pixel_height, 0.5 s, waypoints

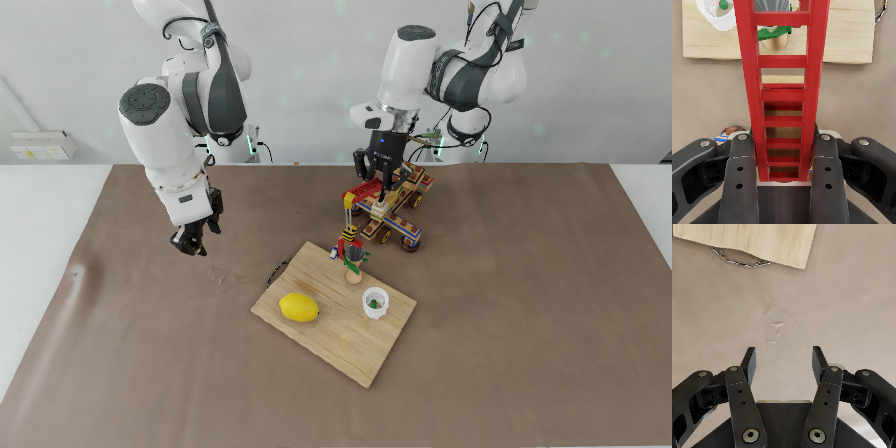R -261 678 451, 0 100 0, -33 0 -94, 56. L 93 679 581, -14 95 -29, -86 2 51, 32. Camera 897, 0 81 59, 100 -1 0

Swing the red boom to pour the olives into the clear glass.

R208241220500500500501 L369191217502525500468
